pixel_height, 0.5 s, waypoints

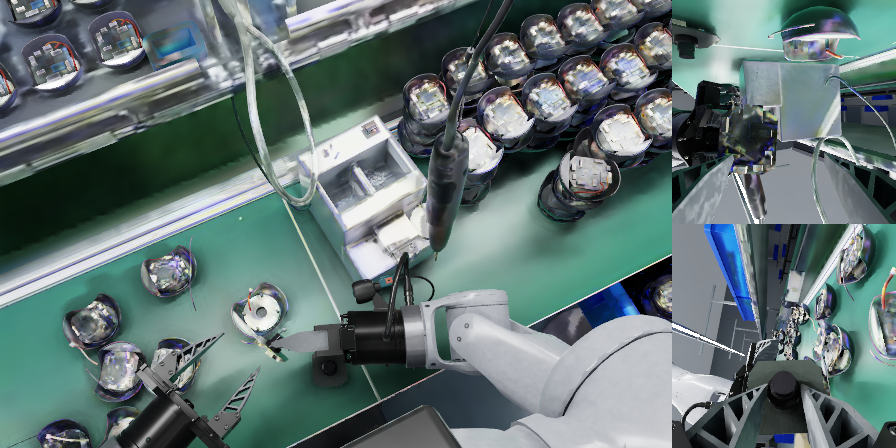R -68 688 97, -100 8 -6, 7 99 16, 21. L -123 676 82, 66 16 74, -74 -5 67, 61. Camera 802, 0 94 35, 100 0 0

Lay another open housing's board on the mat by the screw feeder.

R329344083561482472487 L204319109456507548501
